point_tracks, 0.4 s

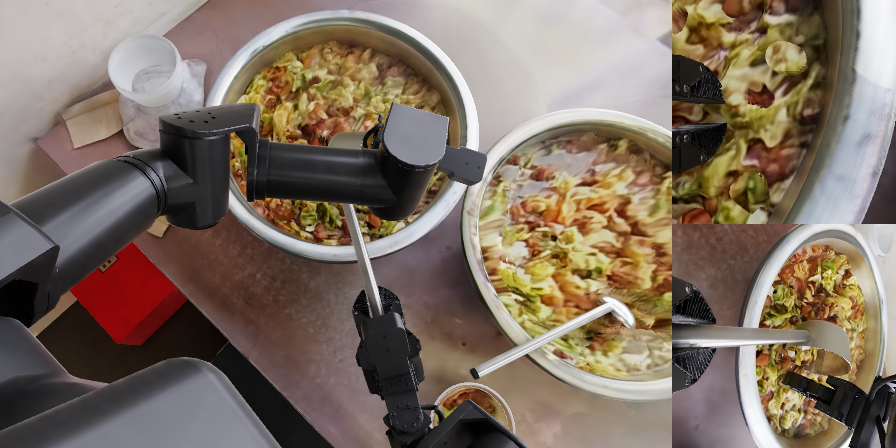R 59 118 755, -12 -54 83, 96 -26 -3, 19. L 104 -93 916, -1 14 99, -28 95 -14, 17. Camera 962, 0 -28 -96
0: (389.3, 356.6, 0.655)
1: (361.4, 301.6, 0.756)
2: (385.4, 295.2, 0.755)
10: (398.4, 158.7, 0.798)
11: (387.1, 184.9, 0.914)
12: (392.1, 167.0, 0.919)

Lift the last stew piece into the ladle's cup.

0: (379.3, 359.4, 0.657)
1: (362.6, 301.5, 0.758)
2: (374.4, 297.6, 0.755)
10: (388.0, 153.0, 0.788)
11: (368.9, 176.9, 0.904)
12: (374.1, 158.5, 0.909)
